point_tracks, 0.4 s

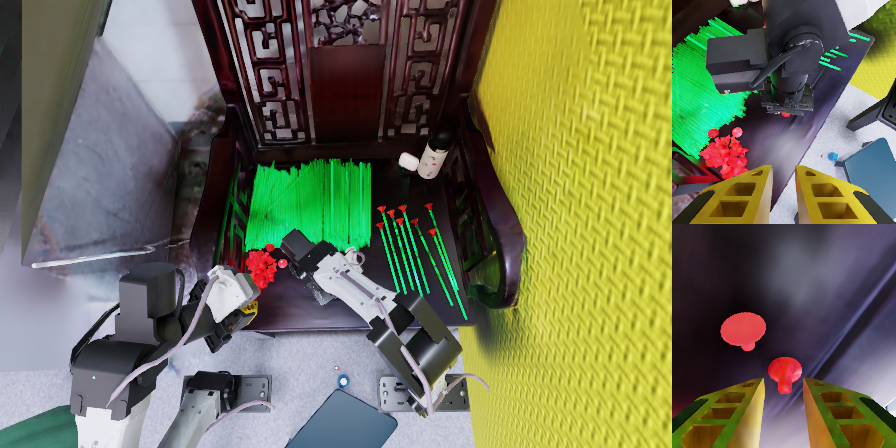R -30 157 880, 1 35 93, 51 80 -31, 24. L -155 137 620, 59 -11 80, 58 75 -33, 13. Camera 906, -2 -36 -93
0: (321.8, 276.2, 0.768)
1: (319.9, 279.0, 0.887)
2: (328.6, 293.9, 0.873)
10: (185.5, 324.1, 0.524)
11: (253.3, 308.6, 0.615)
12: (244.2, 293.7, 0.625)

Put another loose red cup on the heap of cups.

0: (322.0, 276.8, 0.773)
1: (320.2, 280.3, 0.891)
2: (328.8, 295.1, 0.877)
10: (185.6, 324.0, 0.524)
11: (253.3, 308.5, 0.615)
12: (244.2, 293.6, 0.625)
